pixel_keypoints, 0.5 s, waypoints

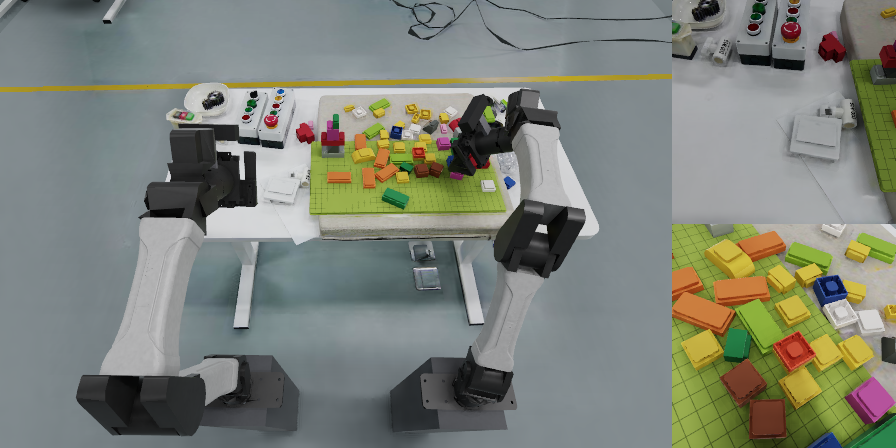R 313 -163 905, -59 -3 81, 52 -78 34, 57. L -208 -62 716, 2 -31 95, 100 3 -1, 74. Camera 802, 0 -52 -85

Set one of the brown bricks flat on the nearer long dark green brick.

R644406550598430544608404545 L379479500422456500376454500
